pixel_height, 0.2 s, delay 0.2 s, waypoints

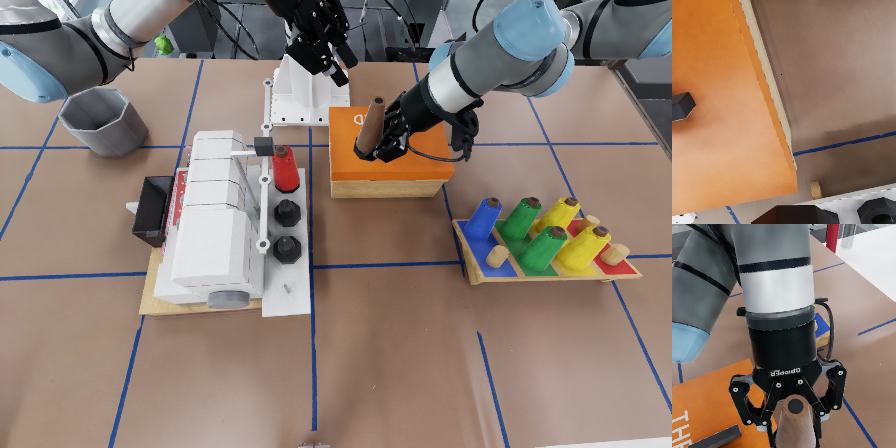R 30 305 417, 63 74 -21, -36 3 -93, 45. L 100 457 394, -49 86 11, -22 0 -98, 60. Camera 705, 4 91 42, 100 -5 0

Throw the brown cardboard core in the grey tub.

R349068405497493502499 L373146247500500500460
